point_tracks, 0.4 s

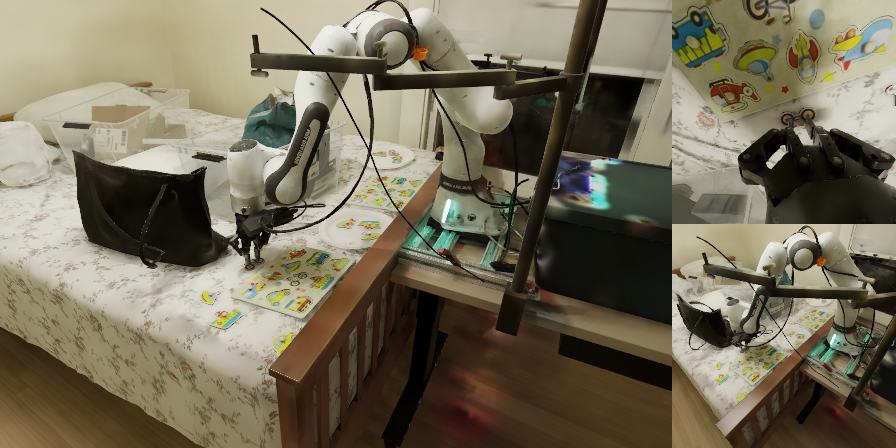R -240 95 1254, -4 83 55, -74 34 -58, 28. Camera 718, 0 -87 -49
0: (249.6, 222.2, 1.189)
1: (259.5, 254.0, 1.268)
2: (245.3, 260.4, 1.241)

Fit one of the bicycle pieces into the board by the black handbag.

0: (249.1, 223.3, 1.191)
1: (257.9, 255.4, 1.270)
2: (243.7, 261.5, 1.241)
